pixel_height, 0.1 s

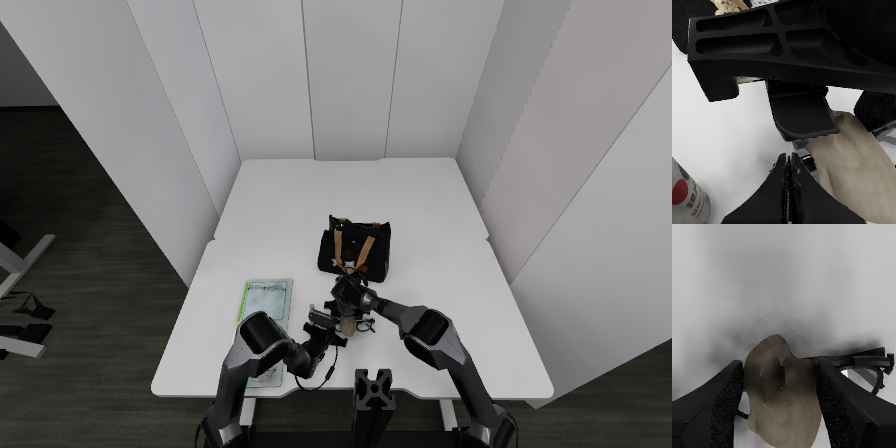R 21 933 471, 4 99 16, 98 -2 -17, 51. L -25 942 450, 37 50 78, 91 -4 -41, 0. Camera 973, -1 72 69, 100 2 0

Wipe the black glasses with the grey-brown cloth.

R346315036499500500491 L333326017495501503500
